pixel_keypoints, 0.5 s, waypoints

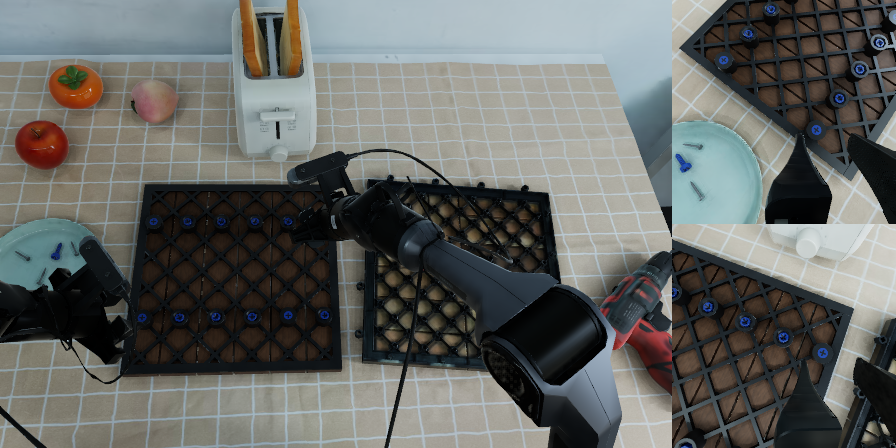R -16 -6 902, -26 2 96, 90 -35 25, 47. L -292 124 806, 32 14 94, 64 70 -32, 46. Camera 863, 7 -47 -88

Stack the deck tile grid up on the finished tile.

R512488498470501498507479497 L223634500303662499276604501
